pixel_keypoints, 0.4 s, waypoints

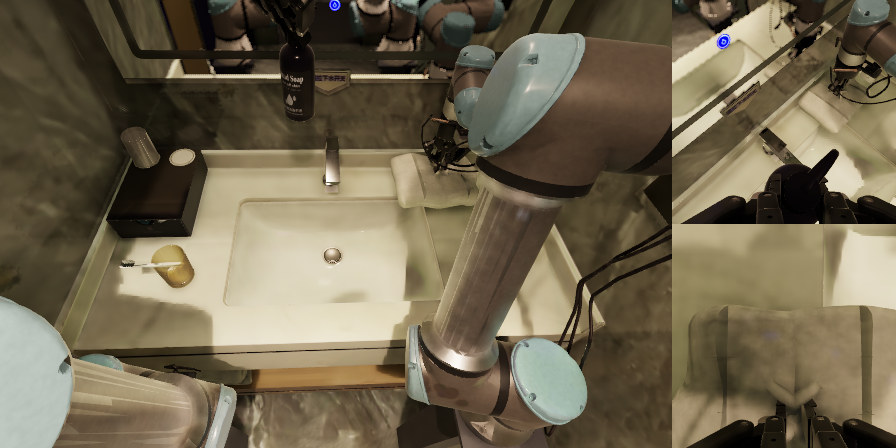R 293 -157 972, -2 63 77, -100 4 -6, 17. L -64 -303 553, 27 29 92, 73 56 -39, 28. Camera 763, 3 -60 -80

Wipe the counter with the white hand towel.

R628369500618420503611419504 L425123500465221510456215491
